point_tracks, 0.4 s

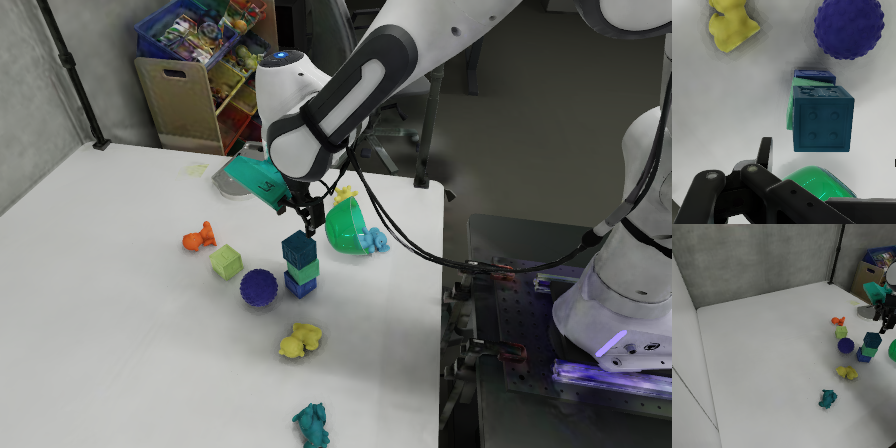R -82 2 862, -1 72 69, -70 -50 51, 88. Camera 813, 0 -72 -70
0: (291.9, 177.8, 0.779)
1: (313.5, 238.6, 0.834)
2: (279.0, 212.0, 0.889)

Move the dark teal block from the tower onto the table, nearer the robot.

0: (292.3, 176.8, 0.783)
1: (314.0, 237.3, 0.838)
2: (279.7, 210.8, 0.894)
